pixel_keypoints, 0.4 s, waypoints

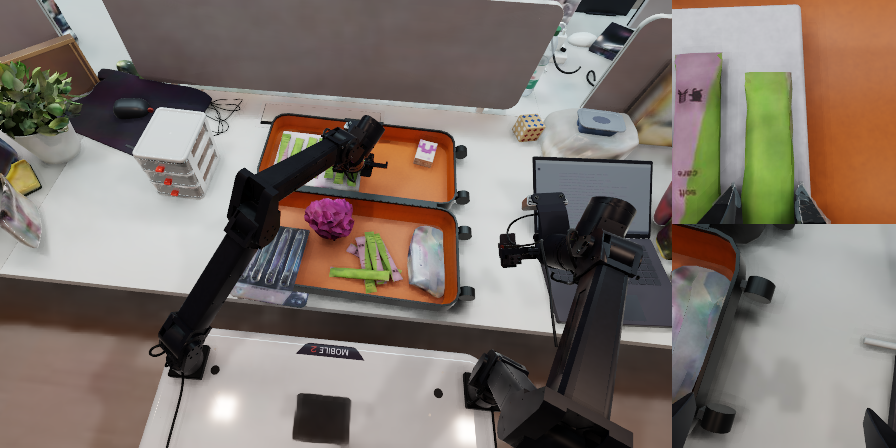R 375 43 749, -6 -5 100, 100 -5 6, 88. L 50 -159 1032, 8 -3 100, 99 15 -7, 26. Camera 842, 2 -52 -85

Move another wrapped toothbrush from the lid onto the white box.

R726543500660534500712530500 L517404503528415502507410502
